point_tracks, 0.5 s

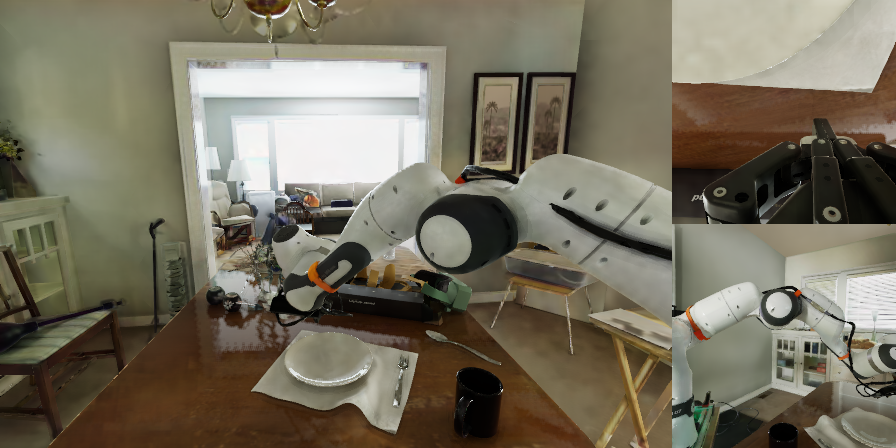R -58 286 960, 18 78 60, -95 -3 33, 0. Camera 514, -1 -98 -20
0: (307.5, 292.6, 0.887)
1: (320.0, 318.4, 0.956)
2: (313.8, 317.6, 0.963)

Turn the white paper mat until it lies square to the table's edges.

0: (304.0, 302.3, 0.903)
1: (316.7, 326.0, 0.975)
2: (310.8, 324.8, 0.982)
